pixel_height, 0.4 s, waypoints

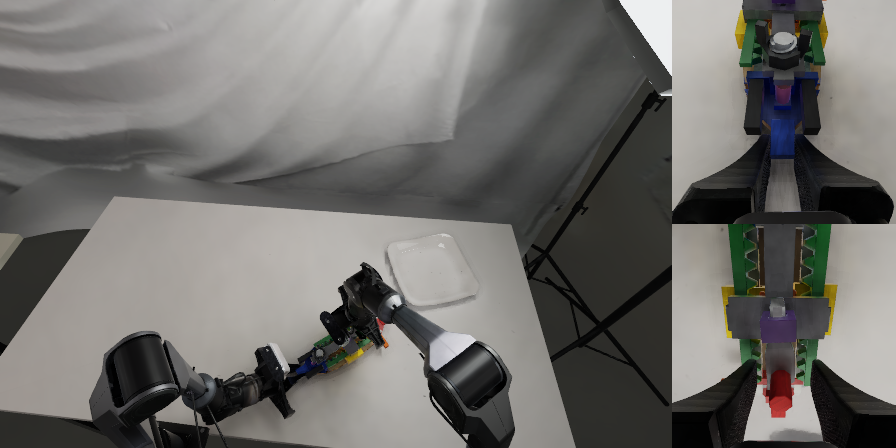R 77 829 359, 2 100 6, -53 -4 85, 40. L -68 889 266, 68 60 42, 52 0 -85, 18. Camera 919, 2 77 64, 100 -3 0

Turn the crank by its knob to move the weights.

R360324098494538518501 L297373030501500499486
